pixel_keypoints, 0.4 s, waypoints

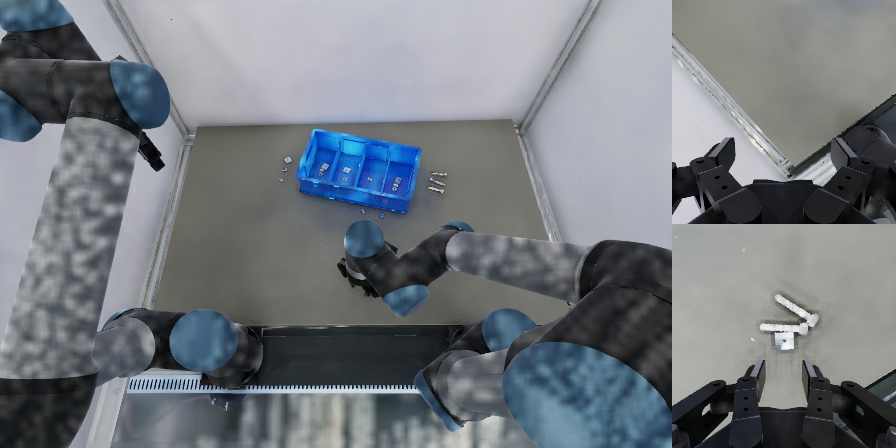R 66 164 957, 4 48 88, 80 51 -31, 35. L -376 -136 720, 5 47 88, 77 55 -34, 85. Camera 967, -4 -48 -88

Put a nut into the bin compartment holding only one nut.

R529567524520585520535599524 L274329500
